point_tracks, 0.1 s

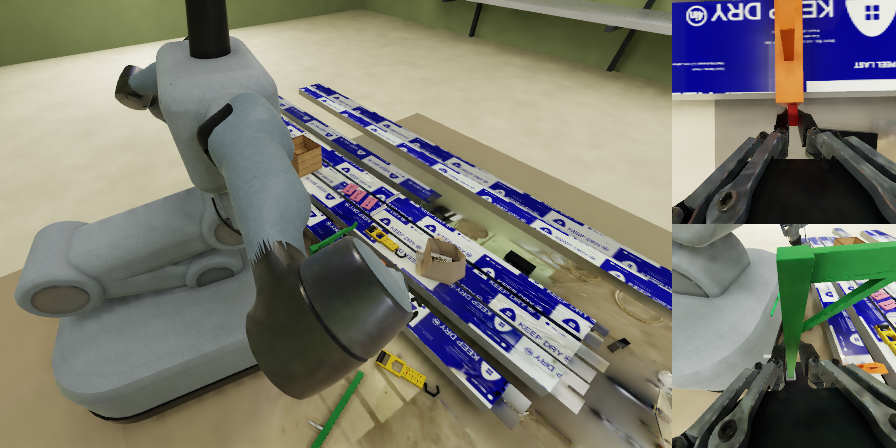R -53 131 841, -48 0 88, 79 -45 43, 18. L -397 -190 1495, 33 47 82, 61 55 -57, 12. Camera 973, 0 -71 -71
0: (337.9, 277.6, 0.736)
1: (311.5, 274.3, 0.833)
2: (322.5, 267.3, 0.849)
10: (242.0, 171.0, 1.397)
11: (257.7, 187.4, 1.486)
12: (254.8, 184.3, 1.504)

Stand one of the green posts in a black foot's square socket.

0: (338.0, 279.3, 0.741)
1: (314.3, 274.1, 0.842)
2: (320.1, 270.4, 0.850)
10: (242.0, 171.0, 1.397)
11: (257.2, 186.8, 1.489)
12: (255.3, 184.9, 1.500)
